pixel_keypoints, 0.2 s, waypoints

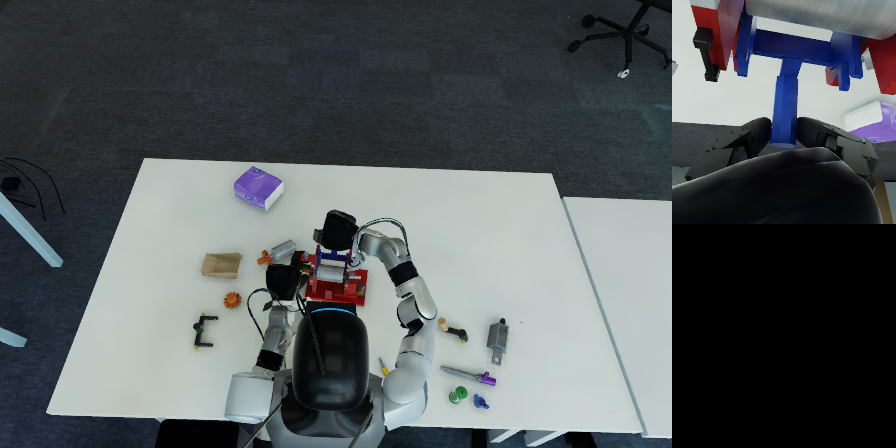R -1 20 1059, -2 -9 100, -100 4 -2, 18, tips -14 72 128, -14 98 125, -50 43 60. L -81 116 1083, 41 -20 89, 9 -96 -26, 31, tips 8 62 125, 9 100 131, 45 40 55. Camera 1053, 3 -56 -83

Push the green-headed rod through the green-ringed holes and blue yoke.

R501520500504511500495512500t500500500i500500500m500500500 L444588499469549498468581500t500501500i500500500
